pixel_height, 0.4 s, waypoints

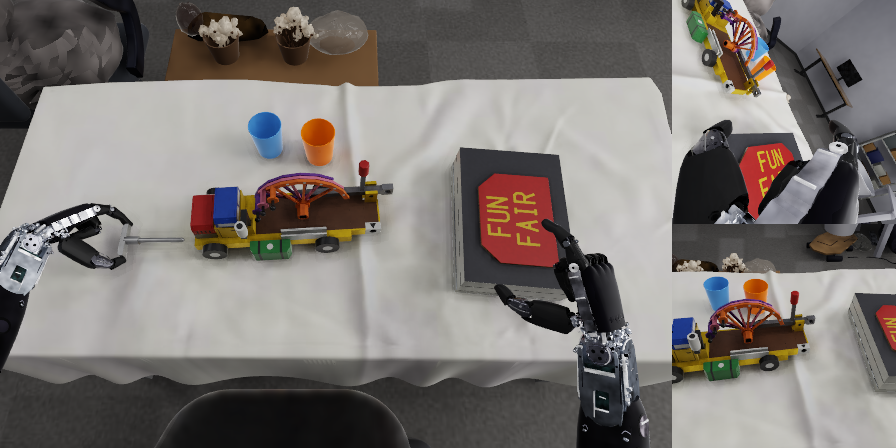R 256 571 213, -60 22 77, 38 -77 52, 99, tips 30 -24 143, 19 97 139, 2 26 75, -14 30 76, -32 34 79. L -378 742 306, 67 74 1, -3 1 100, 59, tips -16 7 143, -6 88 138, 6 33 70, 22 35 69, 39 39 69. Camera 772, 0 91 42, 100 0 0

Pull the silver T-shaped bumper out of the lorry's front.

R526257202500500500500 L135261045499507496454i500500500
